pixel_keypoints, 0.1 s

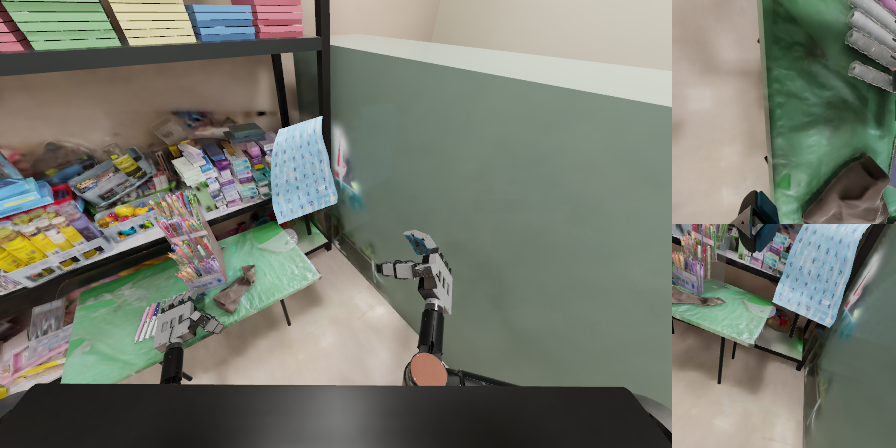R 165 113 663, -72 13 68, -66 13 -74, 140, tips -102 -33 150, -162 -198 129, -134 -218 125, -104 -235 124. L -460 355 826, 15 67 73, -83 -31 46, 140, tips -105 38 147, -156 202 128, -124 217 129, -93 231 129. Base. Camera 856, 1 -73 -69

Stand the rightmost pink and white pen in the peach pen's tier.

R598557500569547505541571495t500500500i500500500m501501501r500500500 L354626500363630497386662503t500500500i500499500m500499500r500499500 B500500500
